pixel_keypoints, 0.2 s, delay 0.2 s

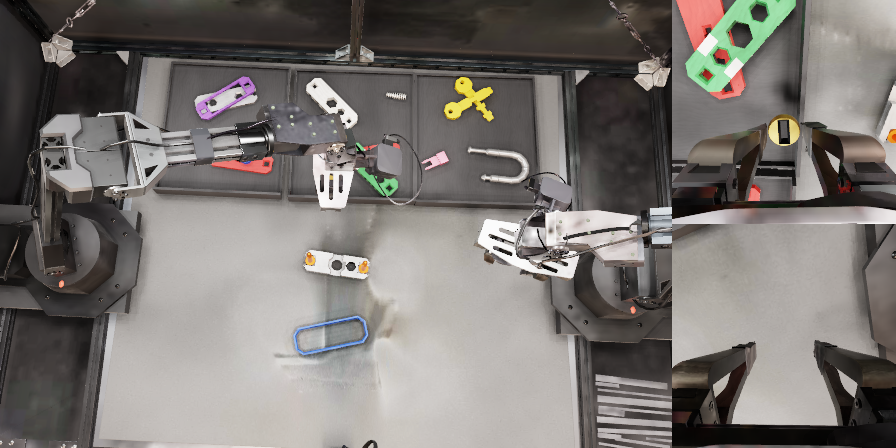R 284 66 971, -1 24 97, 93 35 -8, 49. L -13 -75 1041, -2 24 97, -1 97 -24, 27. Camera 1061, 0 -23 -97

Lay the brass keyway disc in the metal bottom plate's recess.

R694538500649547500690571500 L497461476496498482497481476
